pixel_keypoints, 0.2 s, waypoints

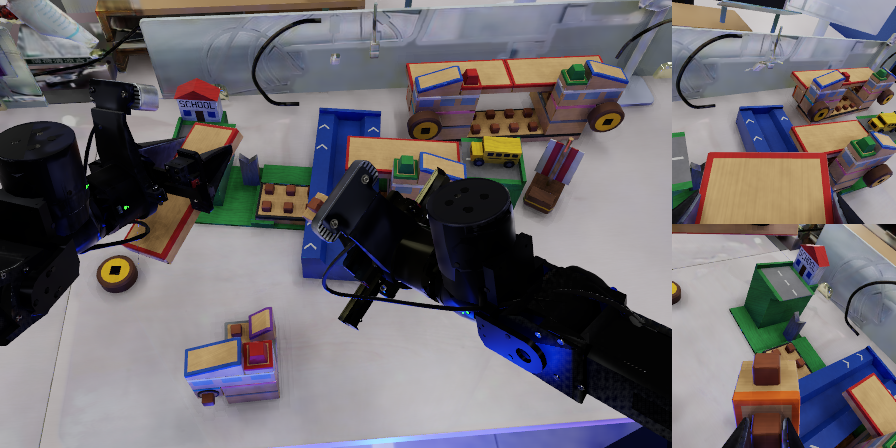R 10 0 589, -64 -30 71, 55 -82 15, 13. L -145 -81 618, 55 -49 68, 83 20 -52, 63. Camera 710, 1 -56 -83

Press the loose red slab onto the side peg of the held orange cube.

R597560500503511501514488498 L296492451409413455381401429
